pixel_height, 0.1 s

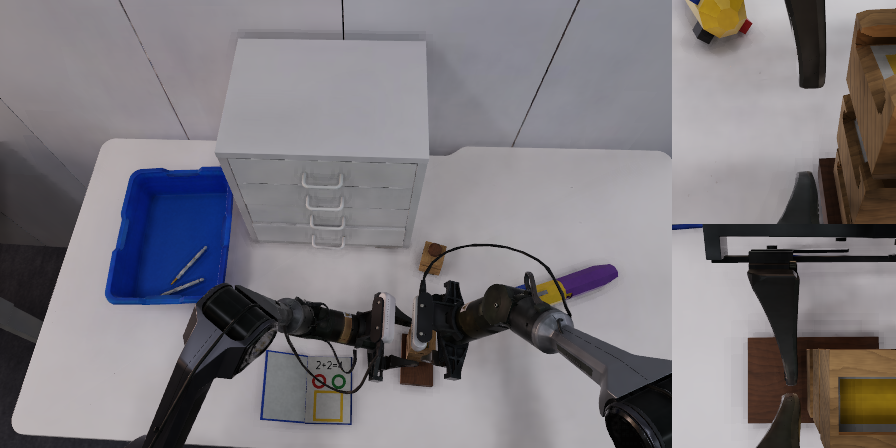R 133 904 237, -41 91 4, 10 0 100, 70. L 108 964 242, 91 41 -9, -10 0 -99, 69. Camera 1014, -3 89 46, 100 4 0

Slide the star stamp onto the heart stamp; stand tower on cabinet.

R448322136508507504501 L413339077500499499501
